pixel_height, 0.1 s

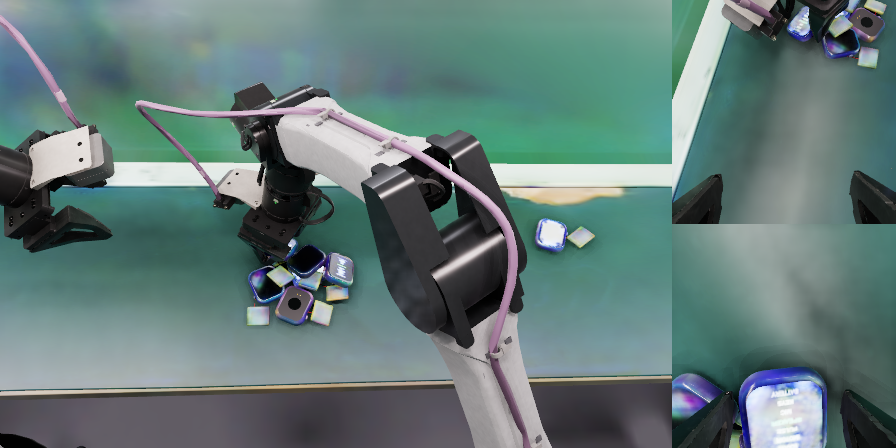R -40 697 368, -13 99 -10, 44 15 88, 56. L -242 565 340, 59 79 18, 28 1 -96, 67. Camera 715, 5 86 50, 100 -6 0

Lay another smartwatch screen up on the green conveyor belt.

R277243018500500500501 L097206150500500500501
